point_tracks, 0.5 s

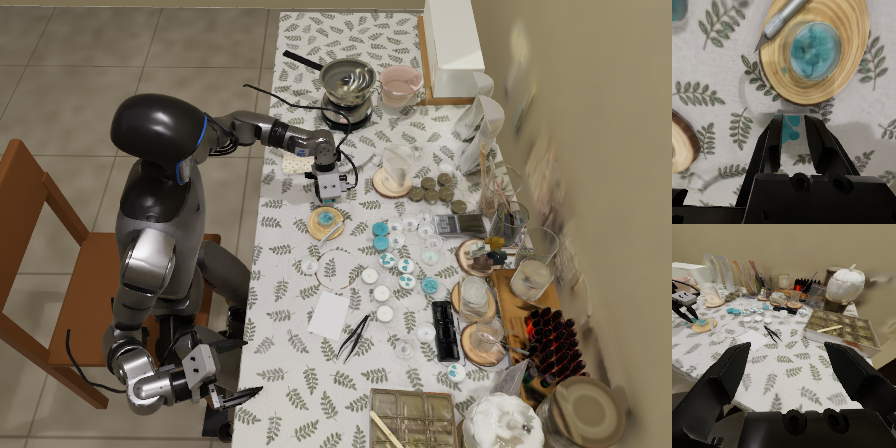R -150 245 925, 89 -17 43, 39 77 -51, 82. L -23 -63 1345, 3 71 70, -99 13 -9, 23. Camera 1101, 0 -55 -83
0: (178.0, 386.8, 0.874)
1: (240.0, 340.3, 0.951)
2: (258.0, 393.8, 0.900)
10: (324.7, 160.6, 1.261)
11: (318.4, 199.8, 1.344)
12: (335.5, 197.7, 1.347)

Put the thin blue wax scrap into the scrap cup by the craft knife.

10: (324.3, 161.5, 1.264)
11: (320.9, 200.1, 1.347)
12: (331.7, 198.8, 1.349)
